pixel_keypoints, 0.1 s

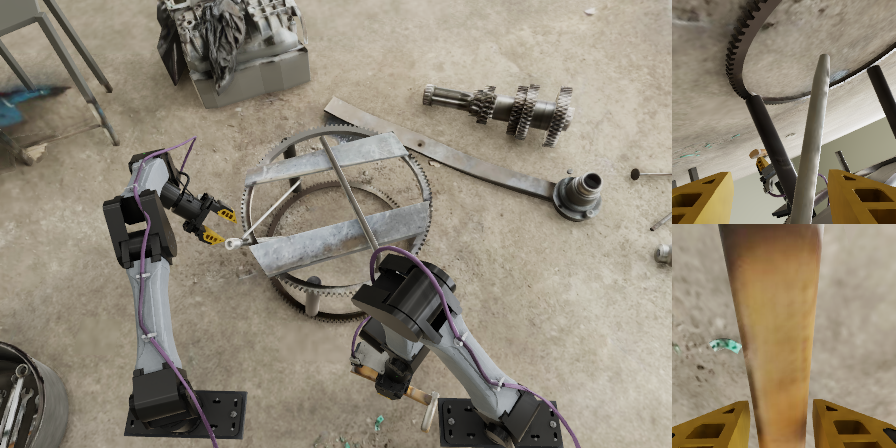R 120 355 1051, -12 58 81, 40 -72 57, 28. L -267 12 1137, 74 49 46, 56 -83 -3, 45. Camera 1205, -2 -43 -90

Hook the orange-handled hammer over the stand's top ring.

R571709480551749480556740466 L348468497399487498383524499
